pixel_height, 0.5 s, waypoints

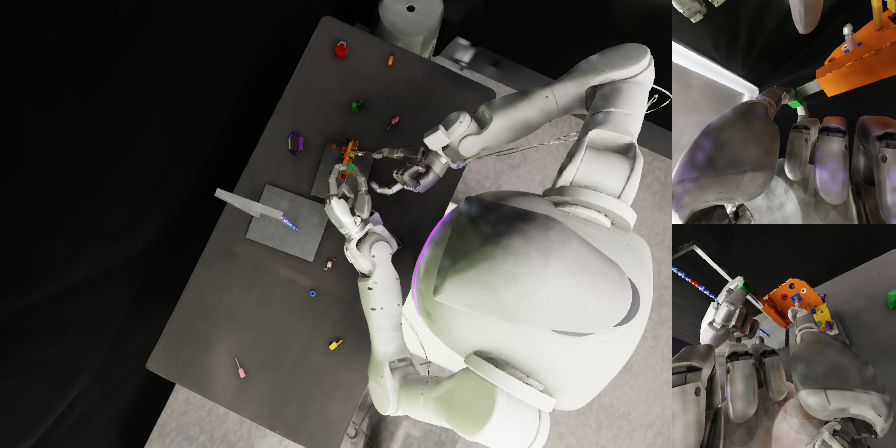R 102 893 221, -100 -4 9, 9 -9 99, 59, tips -60 -52 203, -58 -121 203, -29 -70 100, -9 -76 95, 8 -85 85. L 34 847 214, 21 -13 97, -97 7 22, 11, tips -42 87 190, -41 105 190, -23 78 97, -4 79 90, 17 85 83. Camera 1089, 0 100 9, 100 0 0

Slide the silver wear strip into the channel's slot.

R377169196500500500502t500499500i500500500 L350168234500500500489t500500500i500500500m500500500
